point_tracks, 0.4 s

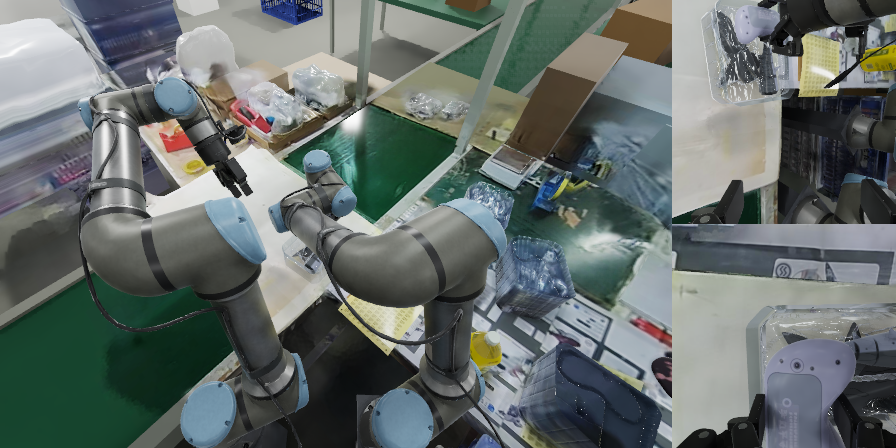R -34 12 1083, 6 61 79, -61 65 -45, 55. L -257 -78 865, 48 81 34, 57 0 -82, 87. Camera 972, 1 -62 -78
0: (322.9, 204.9, 0.988)
1: (332.8, 220.5, 1.100)
2: (319.5, 234.5, 1.066)
10: (218.8, 158.6, 0.825)
11: (251.2, 194.9, 0.821)
12: (238.6, 197.6, 0.909)

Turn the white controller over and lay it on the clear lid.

0: (323.1, 205.8, 0.990)
1: (329.5, 225.0, 1.093)
2: (323.4, 231.5, 1.077)
10: (218.9, 158.6, 0.825)
11: (251.3, 194.9, 0.821)
12: (238.7, 197.6, 0.909)
